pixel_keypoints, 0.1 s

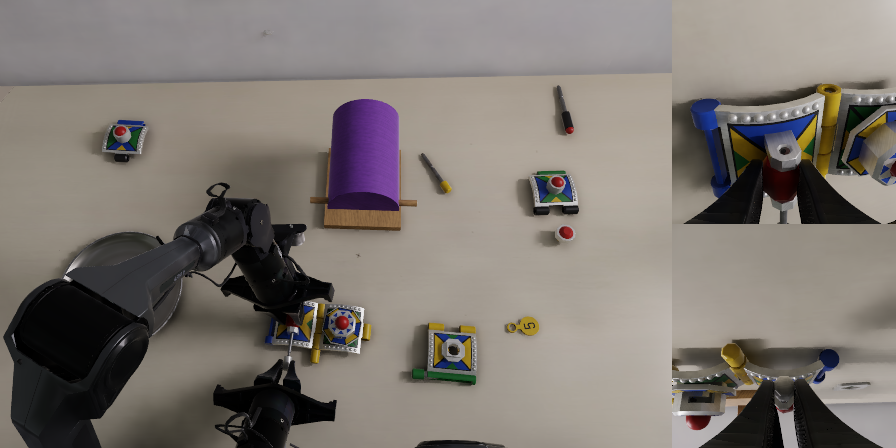R -74 213 814, 11 -36 93, -99 -11 7, 11. L -68 137 850, 24 64 73, 95 1 -31, 19. Camera 872, -3 -43 -90

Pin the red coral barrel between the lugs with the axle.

R432802501457717501443714500 L444566493465635504452633494
